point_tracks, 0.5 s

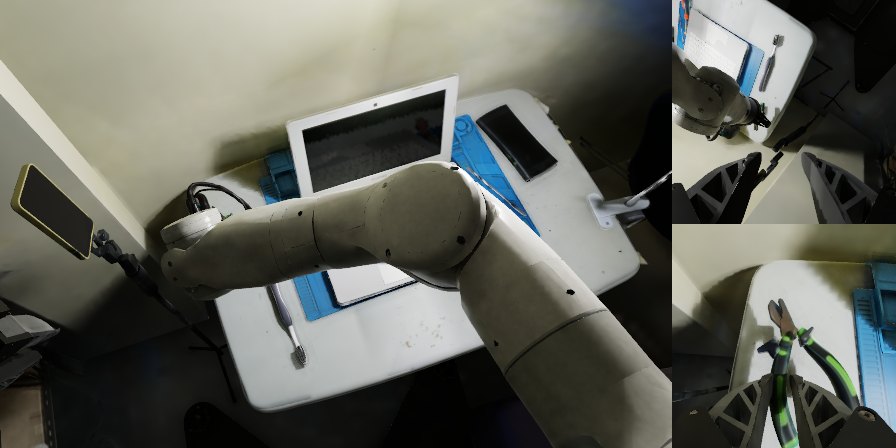R -195 33 878, -13 -4 99, 92 -38 10, 16. L -303 120 505, 22 1 97, -61 78 13, 34. Camera 860, 0 -42 -91
0: (217.3, 249.2, 0.759)
1: (214.8, 246.8, 0.876)
2: (234.0, 238.9, 0.880)
10: (-91.1, 379.1, 0.388)
11: (20.5, 363.8, 0.508)
12: (48.7, 323.5, 0.501)

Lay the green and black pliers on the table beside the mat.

0: (216.6, 240.3, 0.773)
1: (218.5, 237.1, 0.891)
2: (229.1, 232.8, 0.893)
10: (-91.2, 379.1, 0.388)
11: (20.3, 364.0, 0.508)
12: (48.8, 323.1, 0.501)
